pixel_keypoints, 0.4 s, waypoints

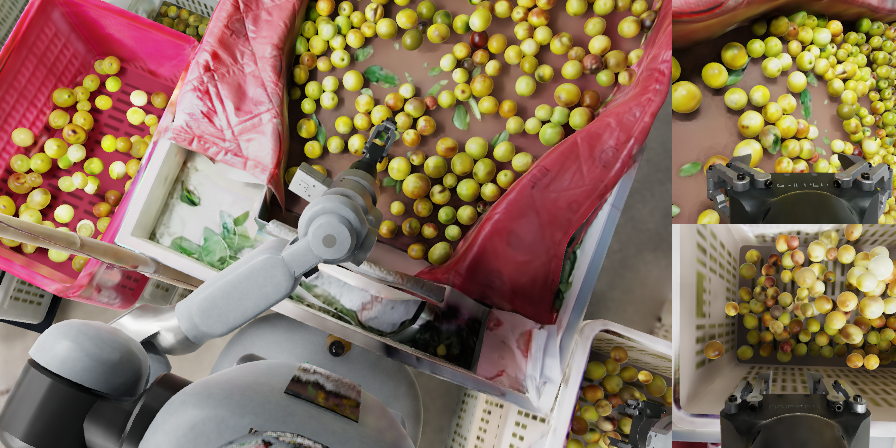R 453 324 1030, 0 17 98, -28 95 -17, 41. L 75 -146 1112, 26 -53 81, 41 -70 -58, 102. Camera 1160, 0 -18 -98

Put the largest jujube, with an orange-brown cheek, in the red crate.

R813815500781768500773828500 L559473507591408532558494506
